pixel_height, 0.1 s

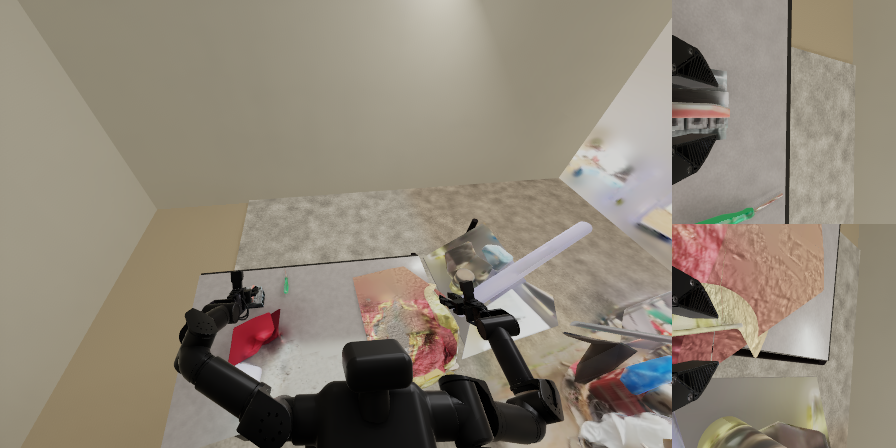R 521 1182 663, -18 67 72, 97 0 24, 39. L -451 1169 704, -7 71 70, 100 0 10, 43. Camera 1276, -1 71 71, 100 1 0

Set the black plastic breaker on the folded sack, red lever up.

R447293131501500499501 L250289108500500500501
